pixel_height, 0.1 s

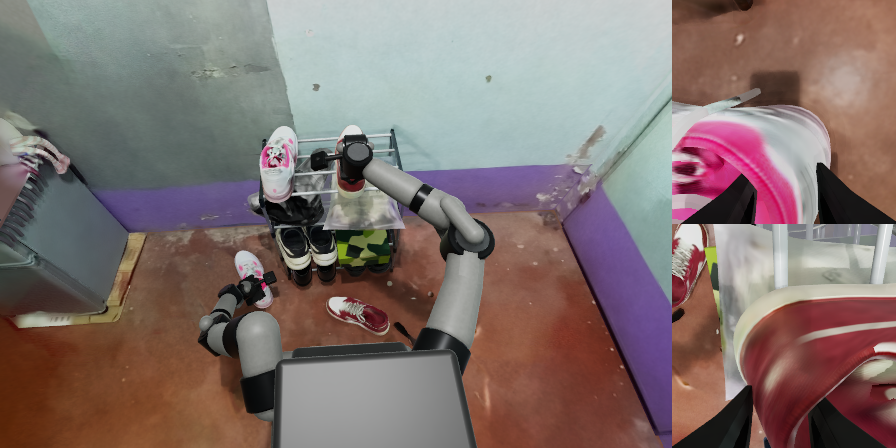R 26 797 666, -1 98 17, -4 -18 98, 29. L -323 1353 554, 27 93 26, 44 13 -89, 31. Camera 1448, -2 84 54, 100 2 0

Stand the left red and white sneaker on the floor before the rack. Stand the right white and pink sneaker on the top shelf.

R352178650500500500488 L261293095499501500489
